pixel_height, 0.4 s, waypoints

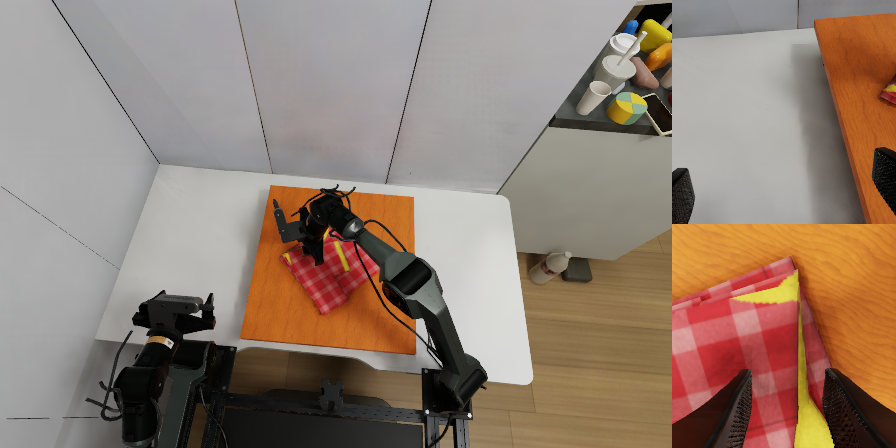R -71 954 431, -28 96 -1, -31 -8 95, 38. L -320 825 244, 1 54 84, 100 5 -4, 100. Camera 1090, 2 88 47, 100 -2 0

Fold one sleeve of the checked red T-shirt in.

R304249117501501501499
